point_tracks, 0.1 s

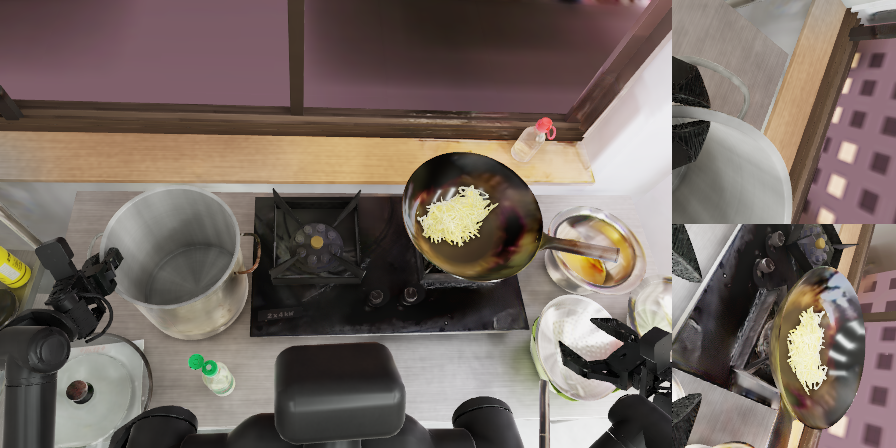R 512 228 1065, -45 -37 81, 85 -44 28, 95. L -525 68 1113, -17 -39 90, 94 -34 3, 12. Camera 1347, 7 -46 -89
0: (618.2, 359.5, 0.968)
1: (548.8, 340.3, 1.050)
2: (586.3, 314.4, 1.081)
10: (93.6, 279.2, 1.005)
11: (115.0, 251.0, 1.113)
12: (101.6, 255.8, 1.112)

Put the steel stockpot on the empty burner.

10: (95.1, 280.6, 1.003)
11: (113.4, 253.2, 1.112)
12: (105.2, 256.2, 1.111)
